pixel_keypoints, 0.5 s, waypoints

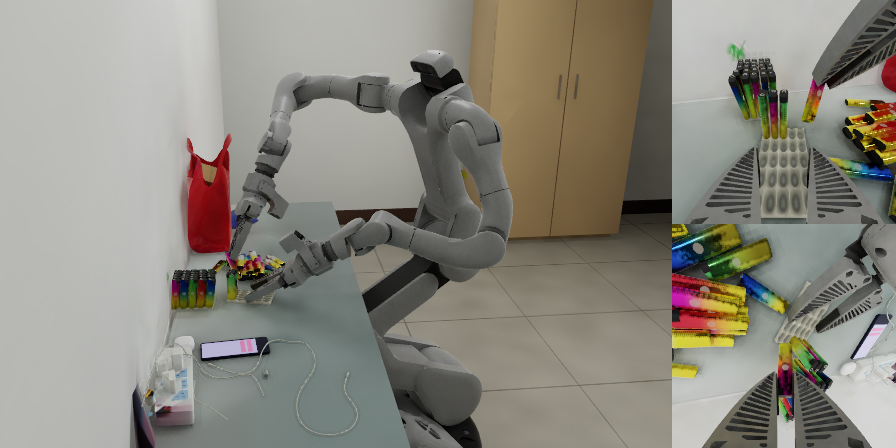R -285 86 1881, -33 92 -22, 38 -8 -92, 19. L -226 184 1847, -85 46 27, 11 -34 93, 65. Base. Camera 826, 0 -94 -34

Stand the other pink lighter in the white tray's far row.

R407493502396552484407552499 L454573500421593499415611503 B500500500
